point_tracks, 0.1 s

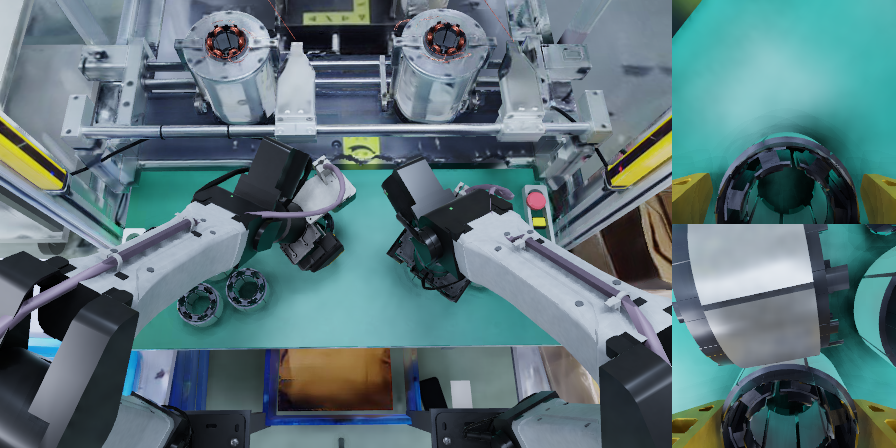R 140 61 709, 10 22 97, 80 56 -21, 60. L -33 2 735, 38 5 92, 61 74 -29, 76. Camera 722, 0 -35 -94
0: (438.4, 251.8, 0.593)
1: (407.3, 249.5, 0.718)
2: (452.4, 280.5, 0.701)
10: (276.3, 221.6, 0.624)
11: (333.4, 248.8, 0.721)
12: (296.6, 203.1, 0.748)

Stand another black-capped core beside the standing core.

0: (442.7, 242.8, 0.559)
1: (418.0, 246.6, 0.680)
2: (441.7, 260.6, 0.674)
10: (266.4, 209.6, 0.584)
11: (328.9, 237.3, 0.682)
12: (291.2, 188.1, 0.707)
